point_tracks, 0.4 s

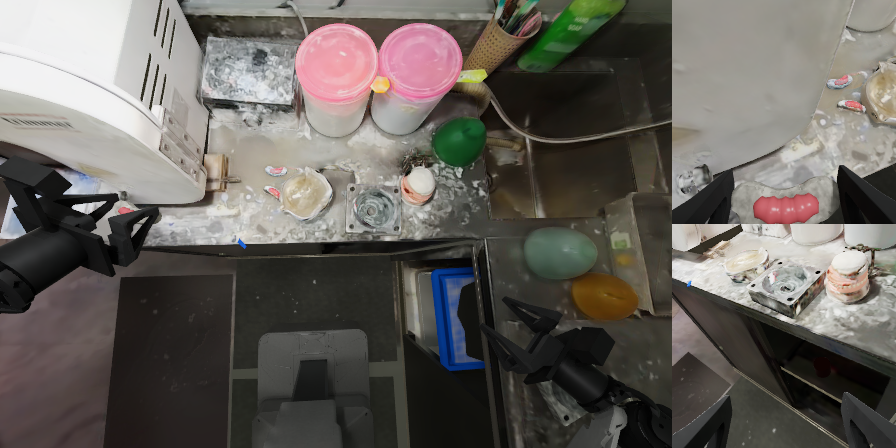R 287 162 447, -65 -58 49, 75 -56 35, 68. L -300 -24 371, 22 -55 81, 94 34 -2, 63. Base. Head -8 48. Camera 589, 4 -16 -99
0: (574.6, 374.9, 0.388)
1: (485.0, 333.5, 0.432)
2: (511.4, 299.4, 0.462)
10: (34.4, 262.2, 0.274)
11: (157.3, 217.0, 0.370)
12: (105.0, 197.9, 0.372)
base: (0.000, 0.000, 0.000)
head: (-0.138, 0.842)

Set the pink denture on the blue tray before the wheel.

0: (552.0, 358.1, 0.386)
1: (464.3, 317.1, 0.431)
2: (489.8, 288.5, 0.473)
10: (-31.6, 265.4, 0.249)
11: (116.8, 216.2, 0.344)
12: (69.0, 197.2, 0.347)
base: (0.000, 0.000, -0.002)
